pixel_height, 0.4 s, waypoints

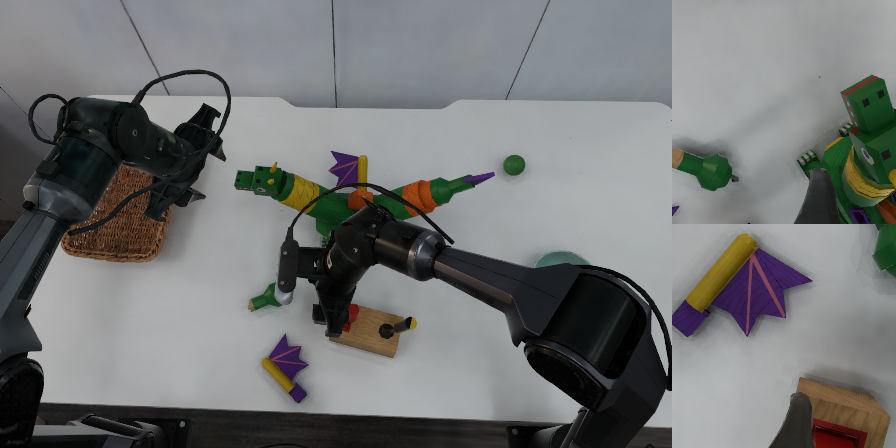R -41 725 224, -29 95 -8, 2 9 100, 66. L -206 572 368, 15 93 34, 48 -37 79, 56. Camera 855, -2 90 44, 100 3 0

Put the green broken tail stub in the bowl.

R285282062505450528501 L203170283503500502501
